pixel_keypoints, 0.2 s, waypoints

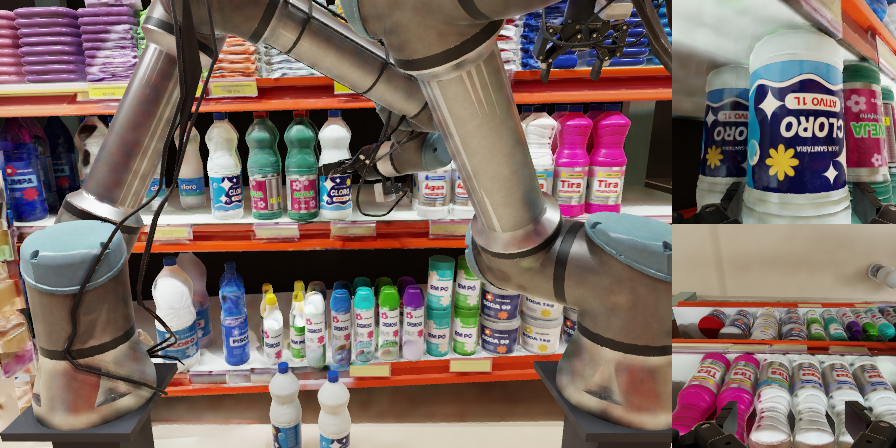R 434 -269 883, 4 73 68, -100 4 3, 88. L -7 -131 1136, -67 3 75, -73 18 -66, 88. Camera 861, -3 -97 -24

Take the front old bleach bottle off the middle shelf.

L531411505485422517505418492
